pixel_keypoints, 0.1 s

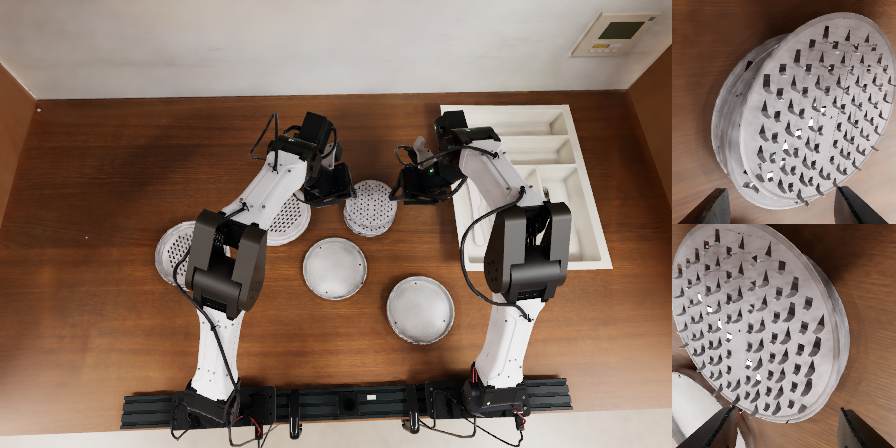R 145 -58 938, -53 34 77, 84 16 51, 41. L 20 -61 933, 50 28 82, 86 -23 -45, 42. Camera 931, 2 -36 -93

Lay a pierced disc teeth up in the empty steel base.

R600427522551457519573465522 L481432525520457524499467520
